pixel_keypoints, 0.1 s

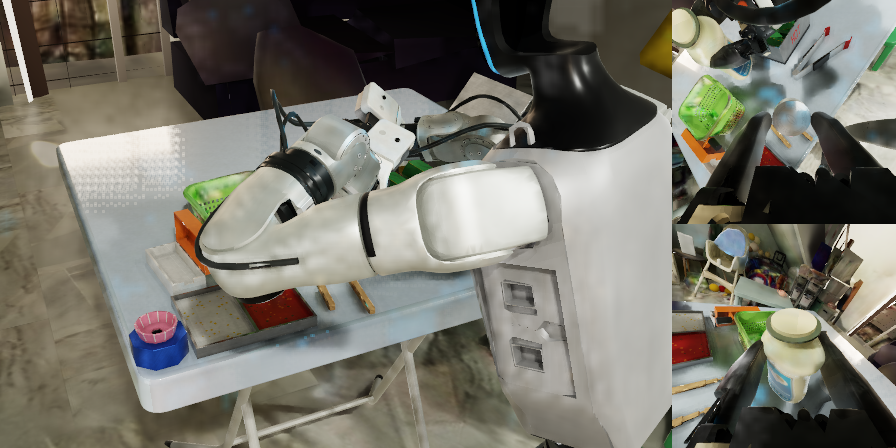R -9 -102 1058, -94 6 34, 17 -77 61, 54. L 39 -15 931, 17 26 95, 84 47 -27, 41. Camera 571, 0 -87 -48

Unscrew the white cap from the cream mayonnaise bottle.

R578374525493399534498377513 L529446524544514523529504511
